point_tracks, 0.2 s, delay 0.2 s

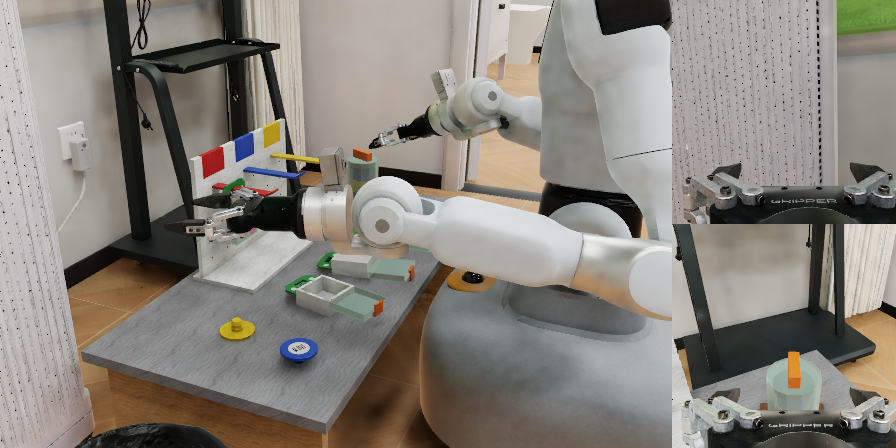R 114 -185 1532, -54 16 82, 79 -24 57, 101. L -224 -15 954, -99 -1 17, 16 -35 92, 101. Camera 877, 0 -92 -38
0: (419.8, 128.2, 1.433)
1: (365.6, 147.6, 1.497)
2: (405.4, 138.5, 1.566)
10: (259.8, 213.7, 0.934)
11: (193.3, 199.5, 1.010)
12: (161.2, 228.4, 0.898)

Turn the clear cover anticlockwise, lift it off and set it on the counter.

0: (416.9, 129.3, 1.440)
1: (369.7, 147.1, 1.515)
2: (396.4, 141.0, 1.562)
